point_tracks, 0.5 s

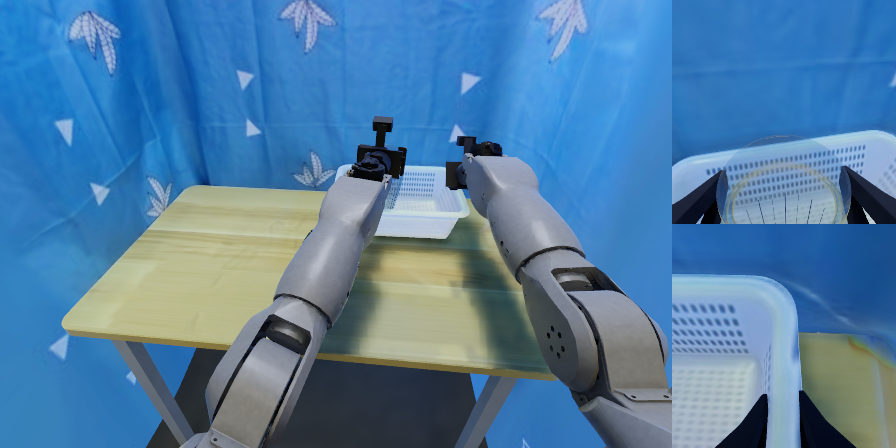R 337 -118 936, 4 10 99, 100 4 -5, 19. L 126 -181 855, 29 -43 85, 96 16 -24, 70. Camera 563, 0 -81 -58
0: (470.9, 171.5, 0.817)
1: (448.7, 182.0, 0.937)
2: (462.6, 182.5, 0.935)
10: (376.3, 166.9, 0.753)
11: (402.5, 155.5, 0.844)
12: (368.0, 151.7, 0.866)

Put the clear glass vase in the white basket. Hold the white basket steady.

0: (470.8, 171.4, 0.817)
1: (452.0, 182.1, 0.936)
2: (459.2, 182.4, 0.935)
10: (374.5, 173.5, 0.762)
11: (392.1, 160.6, 0.860)
12: (373.7, 158.4, 0.871)
